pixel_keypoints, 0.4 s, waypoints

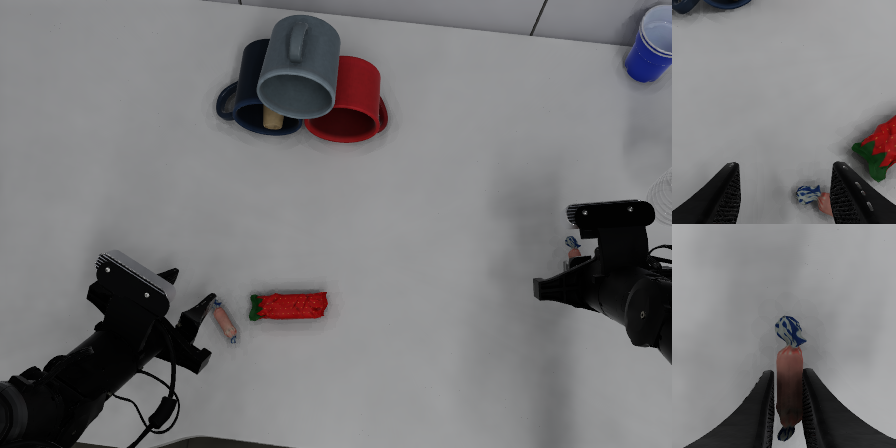R 277 52 843, -5 -12 99, 100 -9 4, 13. L -166 76 826, 41 -40 82, 84 52 -17, 45. Camera 874, 0 -33 -95

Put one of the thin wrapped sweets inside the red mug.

R638558563600483538616479538 L283688500378626499328576500
